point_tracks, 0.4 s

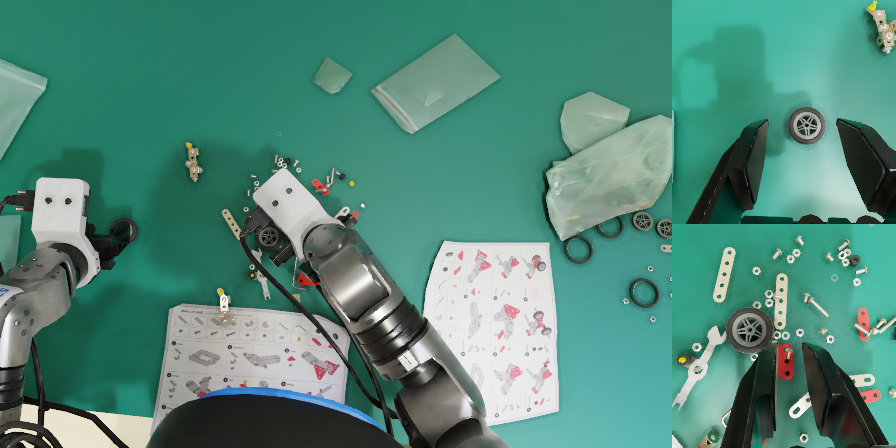R -52 5 723, -37 -18 91, 72 -68 16, 17. L -285 3 699, 2 -38 93, 100 4 0, 49. Camera 723, 0 -28 -96
0: (329.0, 249.1, 0.614)
1: (284.1, 237.8, 0.720)
2: (305.4, 218.0, 0.726)
10: (57.6, 270.7, 0.588)
11: (131.7, 227.4, 0.699)
12: (75.7, 225.1, 0.699)

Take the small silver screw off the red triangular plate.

0: (328.2, 254.2, 0.627)
1: (286.6, 240.8, 0.735)
2: (307.8, 221.9, 0.740)
10: (57.8, 268.8, 0.583)
11: (132.5, 225.2, 0.694)
12: (76.3, 223.0, 0.694)
